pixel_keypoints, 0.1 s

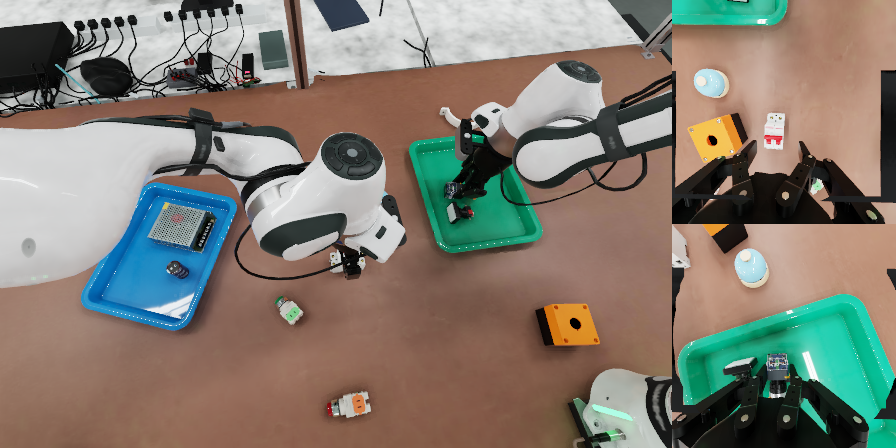R 315 -92 801, -22 41 89, 15 -88 44, 39. L 23 65 661, 1 42 91, 16 89 -42, 70. Camera 723, -1 -42 -91

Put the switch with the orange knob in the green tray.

R645400510615444520614435499 L512512509515578506507515509
